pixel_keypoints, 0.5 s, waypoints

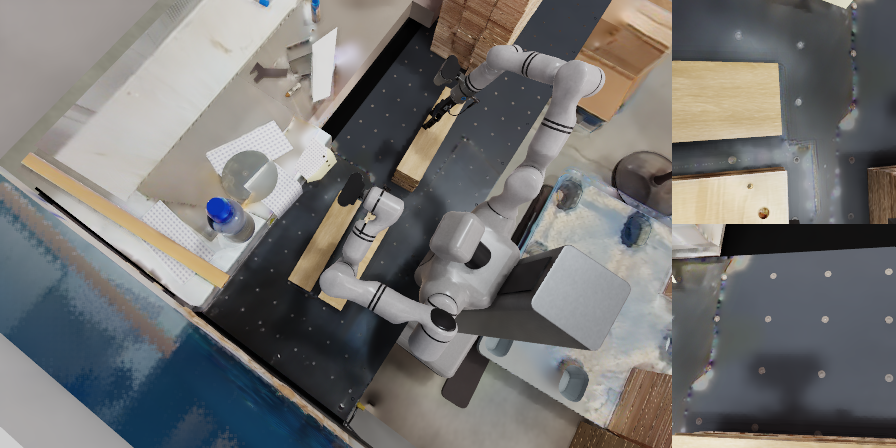R 318 -356 1254, -39 26 89, 44 -79 42, 62. L 140 -75 1177, 11 -7 99, 51 -85 -12, 62. Camera 1306, 0 -24 -97

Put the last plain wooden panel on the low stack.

R570380495546417494555392495 L494537497504516500491548496
